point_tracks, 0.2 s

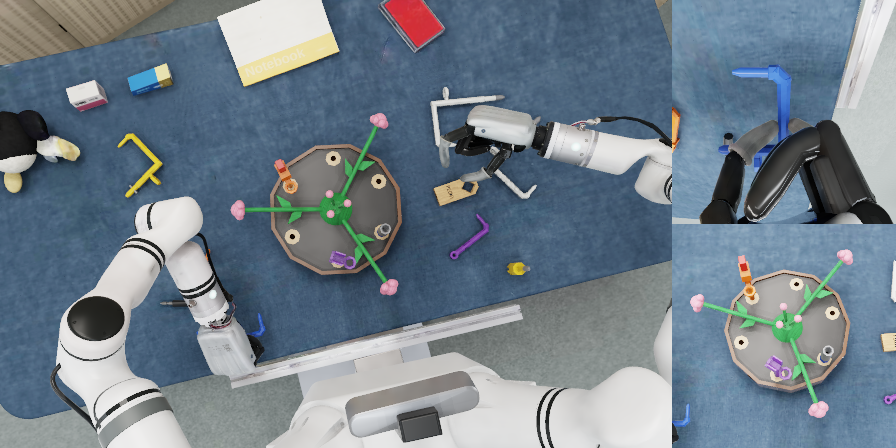R 202 -90 840, -62 77 19, -78 -62 -4, 28, tips -21 100 117, -37 125 138, -30 83 79, -44 83 63, -60 81 54. L -188 216 934, -29 10 95, 24 97 -2, 9, tips 15 101 114, 41 112 136, 32 81 77, 43 81 61, 56 86 48. Camera 1008, 0 -10 -99
0: (504.3, 112.8, 0.817)
1: (467.0, 179.3, 0.841)
2: (444.8, 161.4, 0.839)
3: (-0.021, 0.100, 0.117)
4: (-0.037, 0.125, 0.138)
5: (-0.030, 0.083, 0.079)
6: (-0.044, 0.083, 0.063)
7: (-0.060, 0.081, 0.054)
10: (242.3, 348.6, 0.819)
11: (237.3, 347.0, 0.933)
12: (233.6, 332.0, 0.934)
13: (0.015, 0.101, 0.114)
14: (0.041, 0.112, 0.136)
15: (0.032, 0.081, 0.077)
16: (0.043, 0.081, 0.061)
17: (0.056, 0.086, 0.048)

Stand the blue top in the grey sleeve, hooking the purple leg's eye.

0: (503.4, 111.4, 0.811)
1: (460.8, 174.4, 0.819)
2: (441.7, 155.5, 0.816)
10: (221.1, 353.7, 0.806)
11: (217.9, 342.4, 0.922)
12: (216.9, 331.7, 0.921)
